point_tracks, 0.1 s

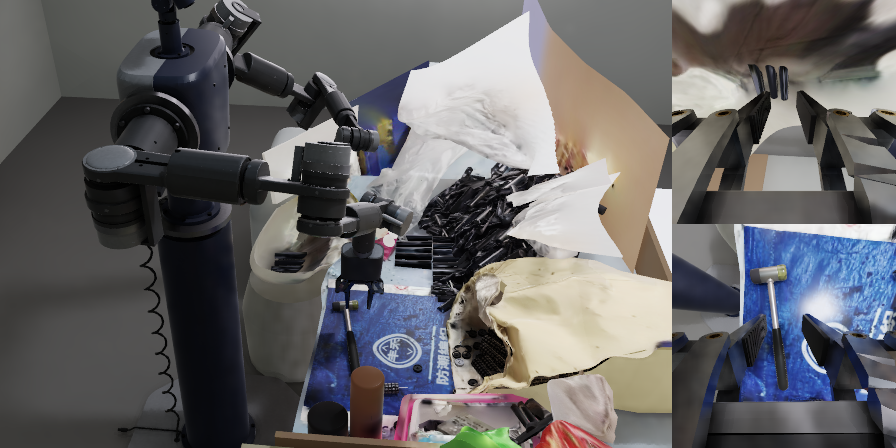R 51 182 1824, -3 66 76, 100 4 1, 41. L -93 24 2194, -33 73 60, -11 60 -79, 30. Camera 1273, 0 -83 -56
0: (361.0, 270.9, 1.733)
1: (345.0, 302.1, 1.823)
2: (371.5, 303.1, 1.824)
10: (316.2, 200.5, 2.122)
11: (301.3, 238.2, 2.174)
12: (304.0, 227.2, 2.214)

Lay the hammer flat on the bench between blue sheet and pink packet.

0: (357.4, 267.6, 1.756)
1: (337.2, 301.2, 1.837)
2: (364.3, 301.3, 1.846)
10: (315.2, 200.9, 2.123)
11: (300.2, 238.8, 2.175)
12: (303.1, 227.2, 2.216)
